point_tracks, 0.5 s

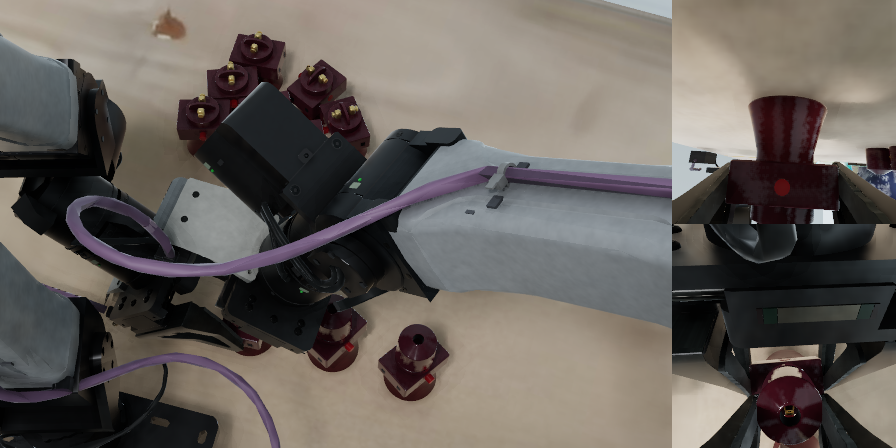R -66 55 678, -43 29 86, 32 -84 44, 28. L -79 72 718, 69 52 50, 27 -83 49, 48. Camera 711, 0 -46 -89
0: (313.3, 255.1, 0.575)
1: (239.2, 322.6, 0.667)
2: (261.5, 268.3, 0.688)
10: (119.9, 235.7, 0.658)
11: (252.8, 276.4, 0.734)
12: (225.7, 348.9, 0.701)

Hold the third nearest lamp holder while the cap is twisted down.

0: (290.7, 293.6, 0.574)
1: (242.3, 310.5, 0.684)
2: (261.6, 294.2, 0.691)
10: (119.9, 233.5, 0.662)
11: (240.3, 298.0, 0.730)
12: (231.0, 322.2, 0.719)
